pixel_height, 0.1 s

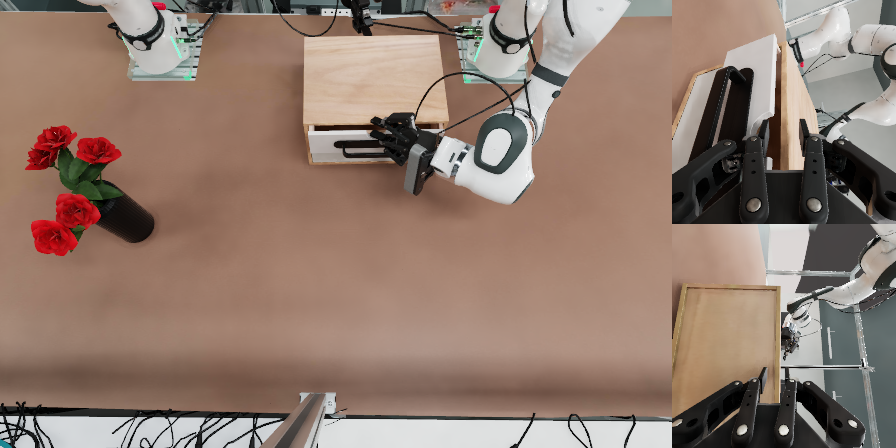R 77 815 824, 29 -2 -96, -1 -100 2, 32. L 89 810 521, -80 22 56, 0 -93 36, 35. Camera 1022, -1 94 33, 100 1 0

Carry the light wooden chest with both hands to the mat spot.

R369033207502500501501 L376120209498500500501
